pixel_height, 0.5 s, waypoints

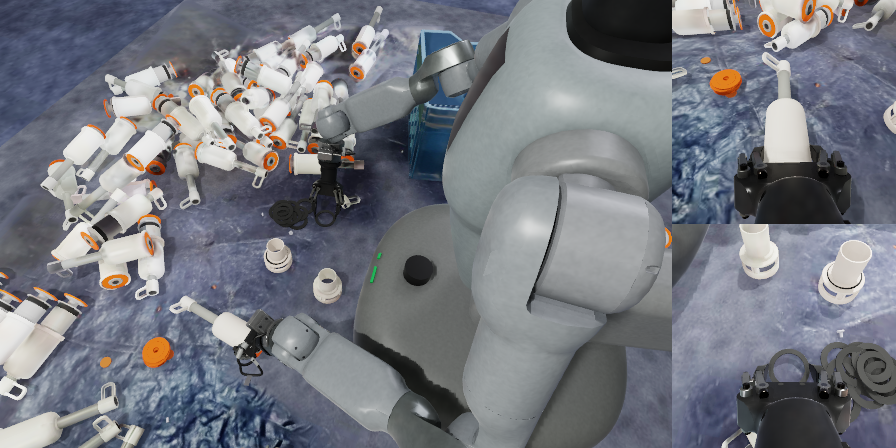R -31 1001 748, -9 88 -46, -98 1 20, 63. L -233 981 356, -55 78 31, 49 0 87, 65. Camera 1028, 0 81 58, 100 0 0

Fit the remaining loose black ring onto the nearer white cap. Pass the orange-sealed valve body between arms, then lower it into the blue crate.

R326231110490505504485 L238300171506518493485
